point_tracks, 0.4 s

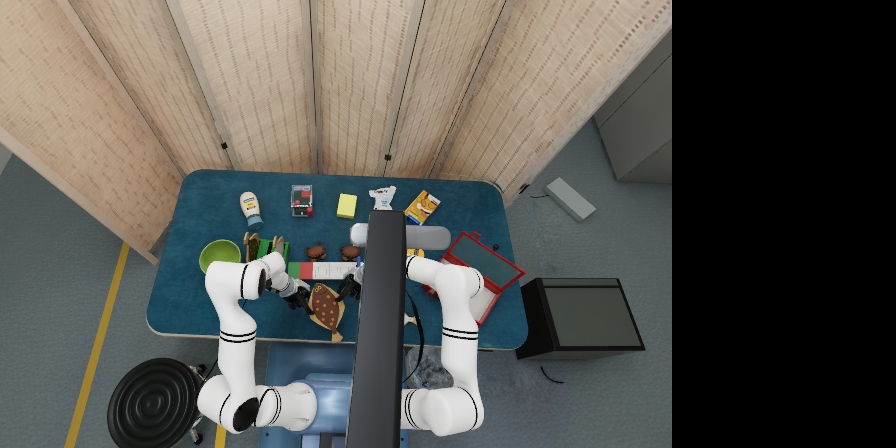R 1 244 1140, -82 57 2, 2 -1 100, 5, tips -29 90 130, -33 110 128, -30 80 72, -46 84 67, -64 89 60. L -72 287 1142, 76 65 -1, 1 -1 100, 6, tips 32 89 129, 38 111 127, 32 81 71, 49 85 65, 66 90 57. Camera 1297, 2 -45 -89
0: (367.3, 279.1, 1.138)
1: (336.3, 301.1, 1.127)
2: (336.4, 299.3, 1.153)
3: (-0.029, 0.090, 0.130)
4: (-0.033, 0.110, 0.128)
5: (-0.030, 0.080, 0.072)
6: (-0.046, 0.084, 0.067)
7: (-0.064, 0.089, 0.060)
10: (284.9, 289.3, 1.143)
11: (313.8, 312.5, 1.155)
12: (313.2, 314.5, 1.129)
13: (0.032, 0.089, 0.129)
14: (0.038, 0.111, 0.127)
15: (0.032, 0.081, 0.071)
16: (0.049, 0.085, 0.065)
17: (0.066, 0.090, 0.057)

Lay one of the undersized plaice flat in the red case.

0: (367.7, 279.0, 1.139)
1: (336.6, 300.8, 1.131)
2: (336.7, 299.4, 1.151)
10: (284.9, 289.3, 1.143)
11: (314.1, 311.5, 1.167)
12: (312.9, 315.5, 1.117)
13: (0.034, 0.082, 0.133)
14: (0.039, 0.119, 0.131)
